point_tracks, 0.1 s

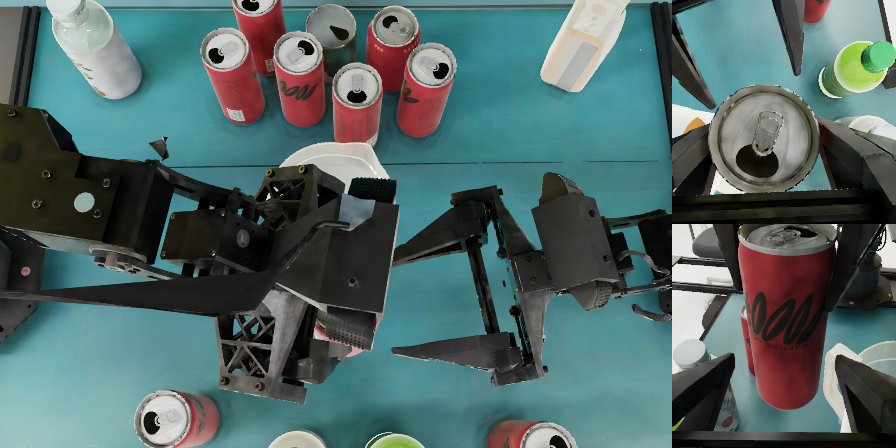R 50 66 537, -96 22 17, -17 -95 28, 64. L 11 62 501, 57 33 75, -18 94 -28, 55. Camera 807, -1 -28 -96
0: (548.8, 274.4, 0.517)
1: (407.9, 357.6, 0.525)
2: (387.7, 255.5, 0.549)
10: (241.7, 260.4, 0.410)
11: (341.3, 356.8, 0.490)
12: (358.4, 259.2, 0.511)

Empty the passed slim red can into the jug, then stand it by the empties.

0: (513.1, 279.5, 0.519)
1: (373.1, 362.1, 0.527)
2: (354.6, 259.2, 0.551)
10: (241.8, 260.0, 0.411)
11: (342.5, 348.8, 0.492)
12: (357.2, 266.6, 0.510)
